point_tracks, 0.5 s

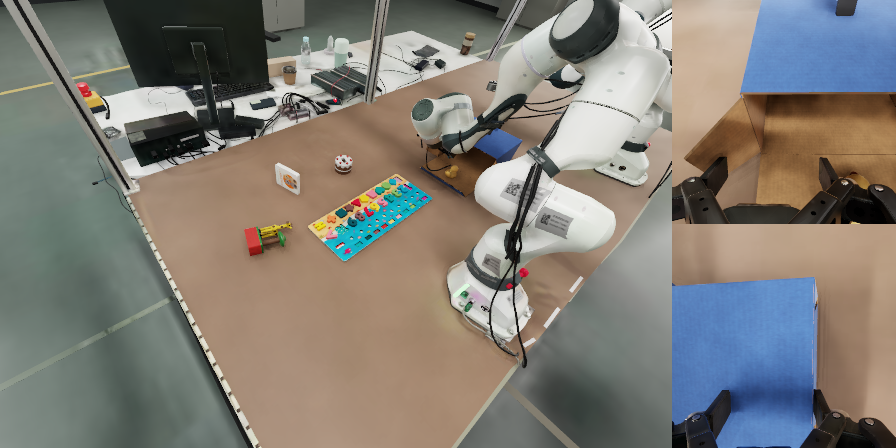R 641 -377 1251, -24 75 62, 71 -30 64, 80. L 426 -296 1232, 47 15 87, 66 59 -46, 88. Camera 752, 8 -66 -75
0: (509.0, 103.2, 1.177)
1: (487.0, 133.6, 1.220)
2: (496.4, 131.0, 1.283)
10: (435.7, 139.2, 1.127)
11: (452.5, 157.4, 1.207)
12: (430.6, 144.6, 1.257)

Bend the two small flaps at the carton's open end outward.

0: (508.3, 104.5, 1.181)
1: (486.5, 134.7, 1.223)
2: (495.8, 132.1, 1.287)
10: (436.8, 139.5, 1.116)
11: (453.7, 157.7, 1.195)
12: (431.7, 144.7, 1.245)
